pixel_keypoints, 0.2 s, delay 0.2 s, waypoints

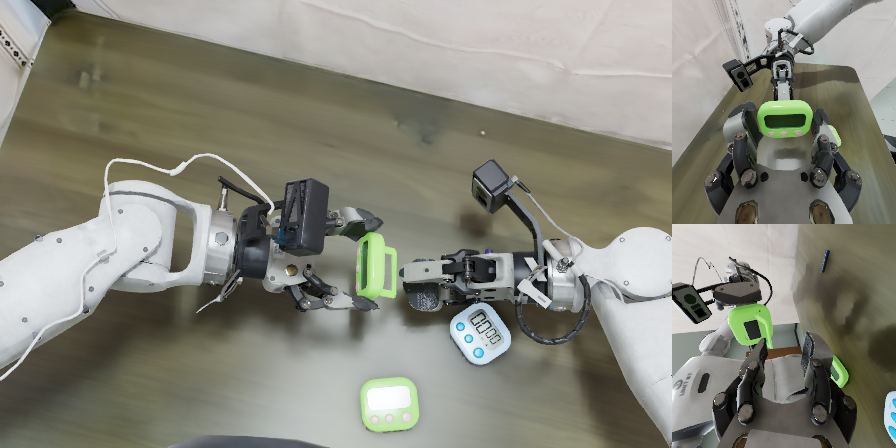R 82 61 931, -99 2 14, 14 28 95, 48. L 38 44 882, 98 12 18, -7 96 -28, 73. Camera 1044, 0 -28 -96

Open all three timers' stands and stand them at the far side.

R696580493585571495588589491 L424544499534599506537528493
